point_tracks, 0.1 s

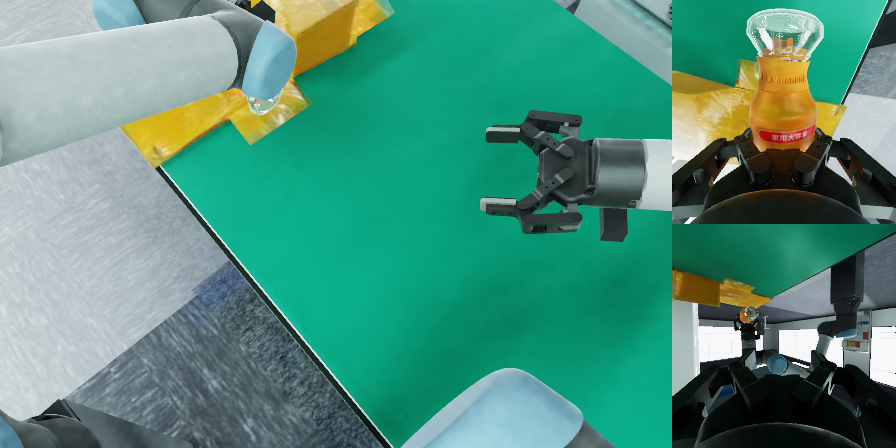R 175 -63 673, -96 -7 26, -17 90 -41, 85. L -190 -256 917, -15 29 95, -65 69 -31, 78. Camera 841, 0 -42 -91
0: (602.2, 173.1, 0.642)
1: (491.8, 130.5, 0.694)
2: (485.9, 209.1, 0.652)
10: (210.1, 11.2, 0.803)
11: (191.4, 79.2, 0.901)
12: (236.4, 40.9, 0.932)

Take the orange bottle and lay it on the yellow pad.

0: (602.2, 173.1, 0.642)
1: (491.8, 130.4, 0.694)
2: (486.0, 209.2, 0.651)
10: (201.3, 28.0, 0.873)
11: (191.6, 79.8, 0.978)
12: (218.9, 59.9, 0.996)
